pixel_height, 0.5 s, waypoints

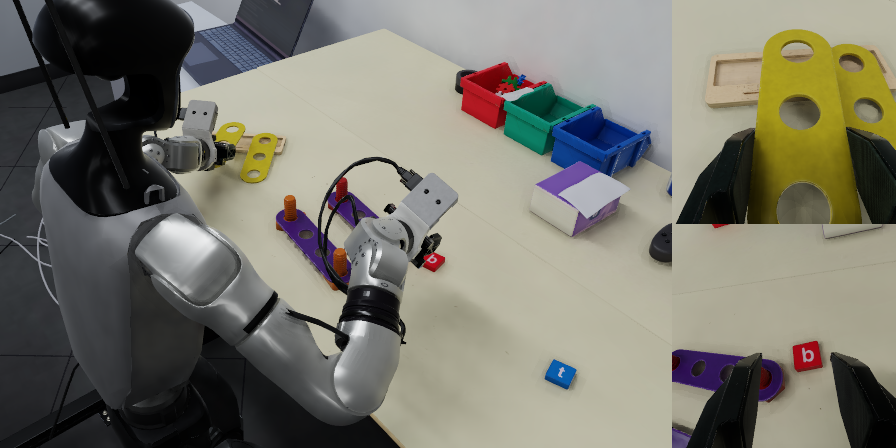R 124 592 722, 46 46 76, 70 34 -63, 40. L -217 664 1041, 19 48 86, 98 -1 -21, 51. Camera 708, 0 63 78, 100 0 0

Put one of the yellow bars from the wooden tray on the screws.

R442266130492476484499 L259160062484533493459
